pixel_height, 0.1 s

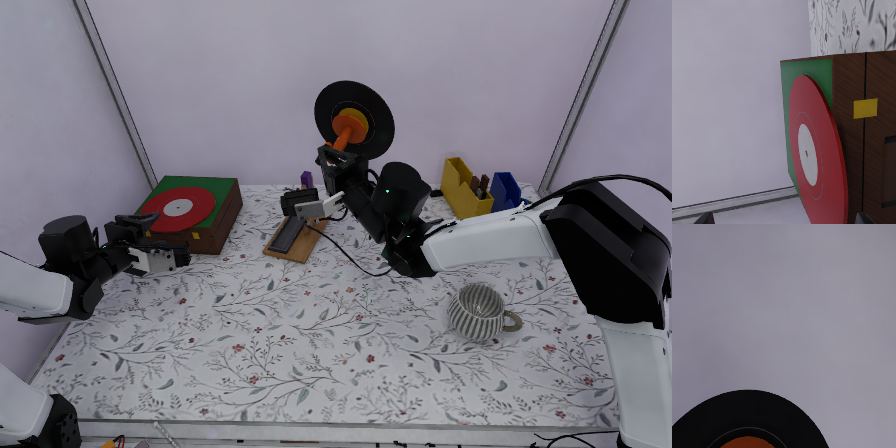R -28 343 590, -54 -25 80, -3 -95 -32, 14. L -379 506 579, 29 23 93, -9 97 -21, 63. Camera 654, -1 65 76, 100 2 0

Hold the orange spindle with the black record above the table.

R303149333513475512486 L166223189522535504495
